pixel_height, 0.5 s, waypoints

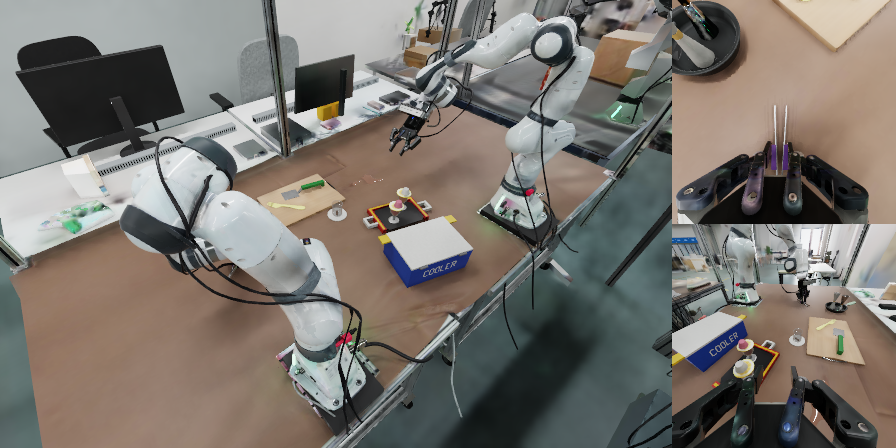R 260 747 1214, -54 57 -62, -76 0 65, 45. L -362 940 773, 3 96 26, 99 0 -14, 27. Camera 964, 0 70 72, 100 0 0

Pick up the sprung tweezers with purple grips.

R396151217500500500501 L237256019505498499500
